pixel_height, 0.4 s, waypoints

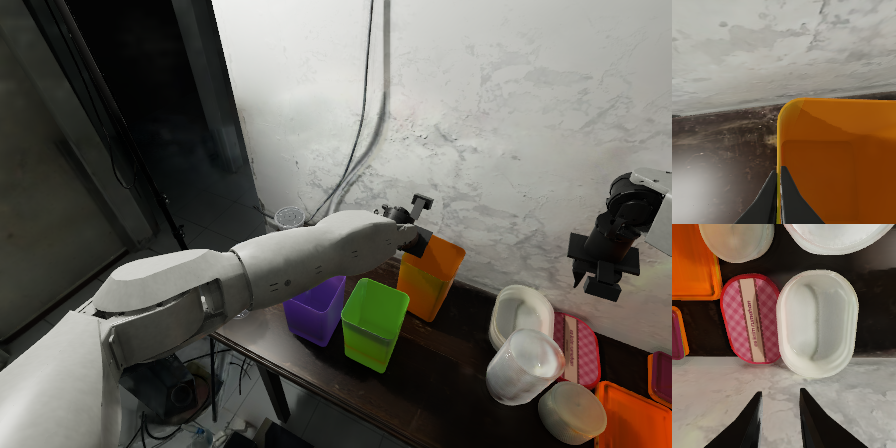R 486 536 381, 12 99 -7, -85 13 51, 23. L 196 621 569, 38 77 51, 82 -3 -57, 2. Base. Camera 832, 0 70 71, 100 0 0

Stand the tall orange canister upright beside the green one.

R584284296500501499501 L413241219502496502498 B500500500
